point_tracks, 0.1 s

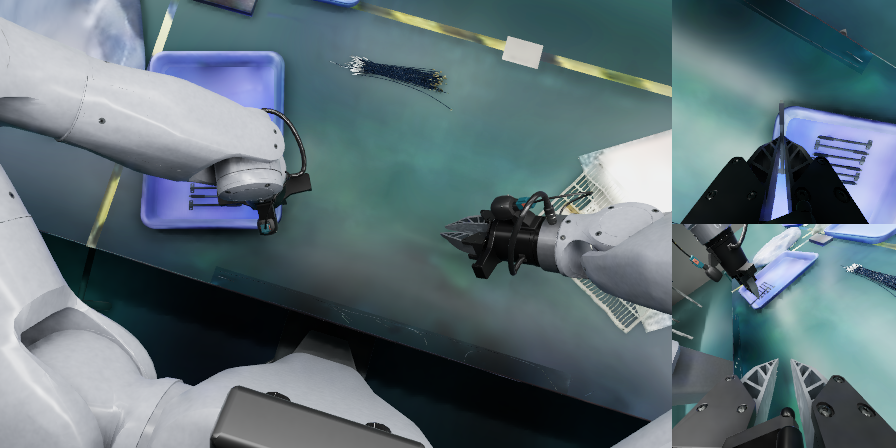R 176 11 739, -68 -9 73, 58 -67 46, 14. L -110 -42 815, 1 17 99, -98 18 -2, 3. Camera 855, 0 -15 -99
0: (524.5, 240.7, 0.652)
1: (444.2, 239.0, 0.731)
2: (454.7, 224.0, 0.747)
10: (260.0, 181.5, 0.696)
11: (264.9, 200.9, 0.814)
12: (278.3, 198.4, 0.815)

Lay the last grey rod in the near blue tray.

0: (524.5, 240.7, 0.652)
1: (444.2, 239.0, 0.731)
2: (454.6, 224.0, 0.747)
10: (234.7, 158.9, 0.702)
11: (245.1, 182.8, 0.819)
12: (254.7, 176.2, 0.821)
